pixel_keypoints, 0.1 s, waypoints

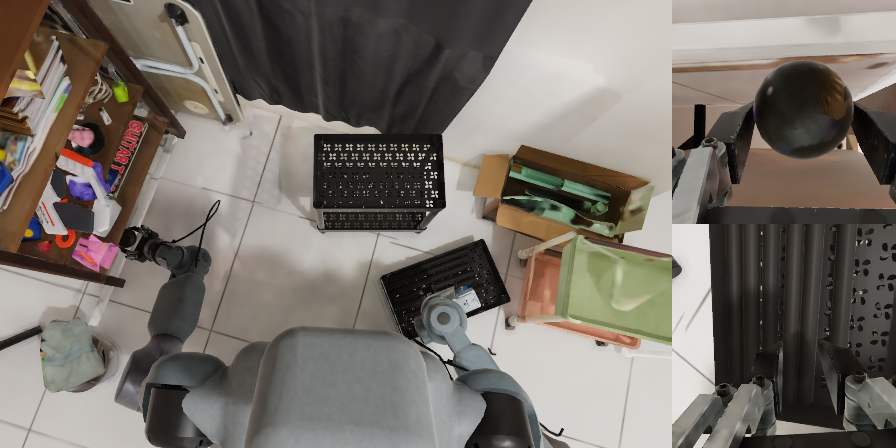R 251 195 1296, 8 -2 100, 42 91 -2, 26. L -615 41 1406, -81 -22 55, -38 90 -21, 57. Camera 1445, 0 -22 -98

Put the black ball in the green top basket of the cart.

R597620491585593492593621493 L324540497297533503303515497
